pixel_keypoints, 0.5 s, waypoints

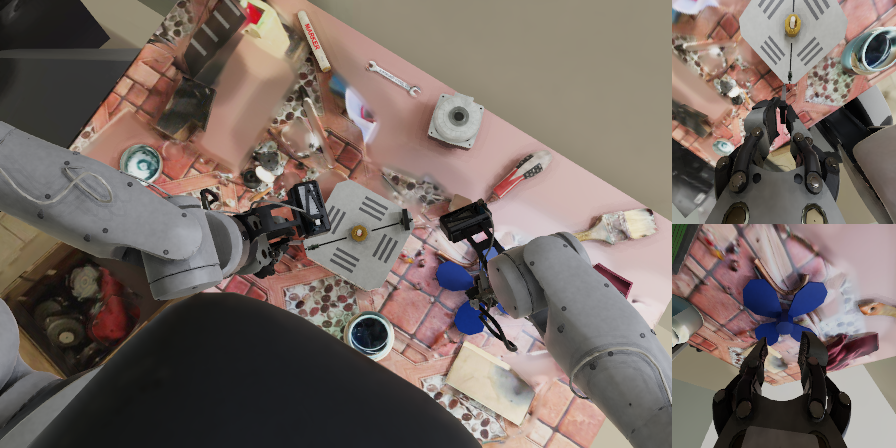R 235 96 1001, -1 15 99, 92 -40 7, 44. L -82 28 938, 37 0 93, 30 95 -12, 7. Camera 1078, 0 -15 -99

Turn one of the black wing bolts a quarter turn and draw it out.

R674586500633607500672580500 L347567560416554531411536530
